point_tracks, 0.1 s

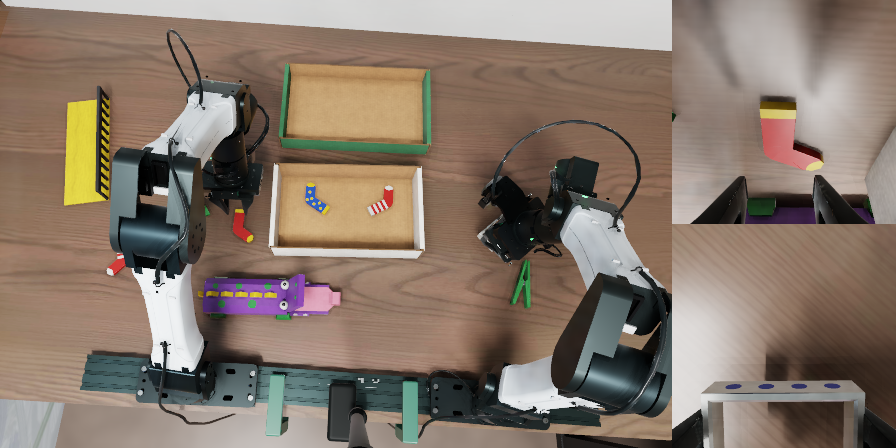R 302 14 924, -25 7 97, 77 -58 24, 63. L -186 -29 929, -5 64 77, 100 5 2, 32. Camera 925, 1 -31 -95
0: (540.3, 227.2, 0.808)
1: (482.7, 244.6, 0.914)
2: (513.8, 218.3, 0.934)
10: (229.5, 161.3, 0.837)
11: (250.7, 209.2, 0.930)
12: (222.8, 207.7, 0.929)

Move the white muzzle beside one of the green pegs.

0: (543.9, 239.5, 0.800)
1: (492.0, 249.7, 0.909)
2: (505.8, 233.7, 0.920)
10: (228.0, 159.6, 0.834)
11: (251.0, 207.0, 0.927)
12: (223.1, 205.7, 0.927)
